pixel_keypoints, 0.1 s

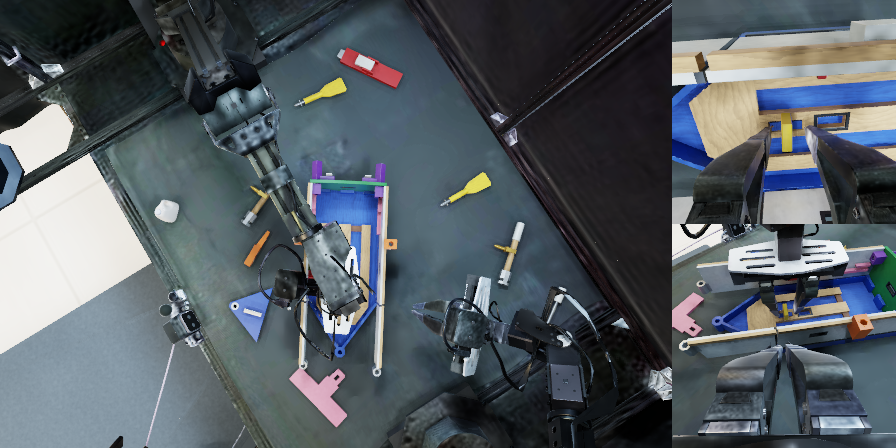R 140 146 708, -77 -11 63, 21 -97 8, 2. L 14 123 823, 0 9 100, 8 -99 9, 24. Camera 863, 0 -9 -100

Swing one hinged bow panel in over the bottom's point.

R636694484573661510576647508 L510601491509576492507613491
